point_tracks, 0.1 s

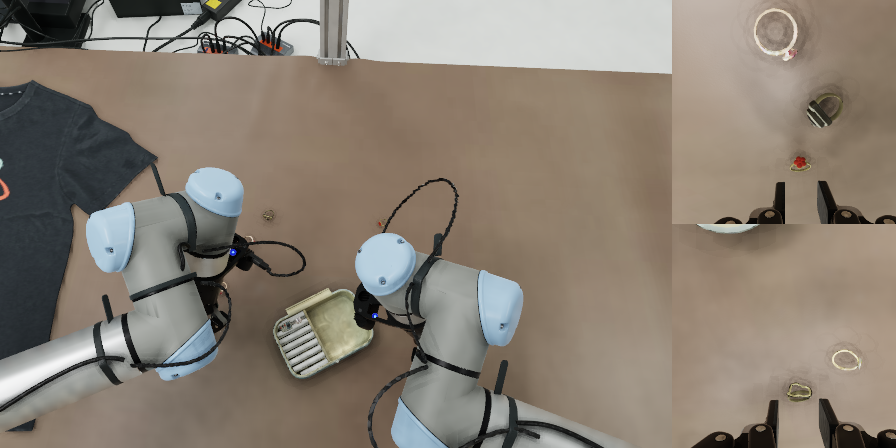R 182 195 800, 41 47 78, 27 -88 39, 31. L -256 187 790, -31 75 59, 84 51 -21, 25. Camera 844, 3 -40 -92
0: (421.9, 313.2, 0.706)
1: (437.0, 349.4, 0.790)
2: (442.2, 321.1, 0.810)
10: (197.1, 285.4, 0.720)
11: (198.1, 339.1, 0.785)
12: (178.0, 324.5, 0.795)

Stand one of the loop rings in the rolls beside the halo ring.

0: (421.7, 313.7, 0.708)
1: (436.6, 349.8, 0.792)
2: (441.9, 321.4, 0.812)
10: (197.8, 285.0, 0.723)
11: (195.8, 336.5, 0.790)
12: (181.4, 326.4, 0.796)
